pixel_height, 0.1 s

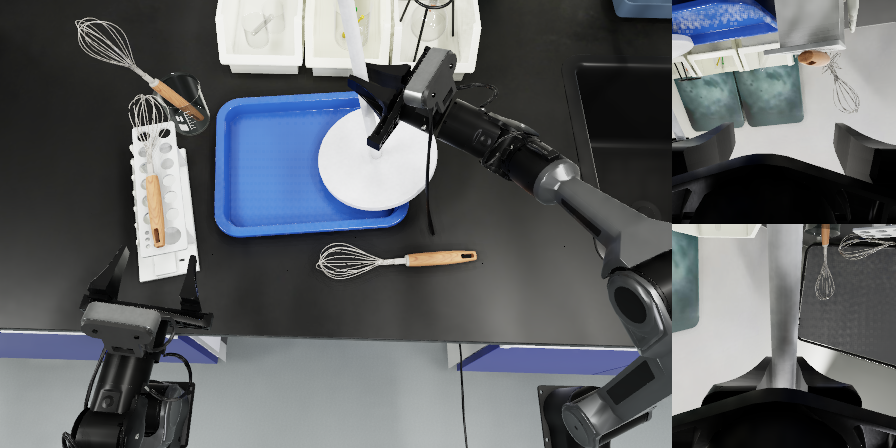R 37 549 458, -86 -2 51, -51 10 -85, 18. L -240 647 226, 11 4 99, -99 -12 11, 86. Camera 807, 1 92 40, 100 -1 0

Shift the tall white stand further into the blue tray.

R363062295504499504482
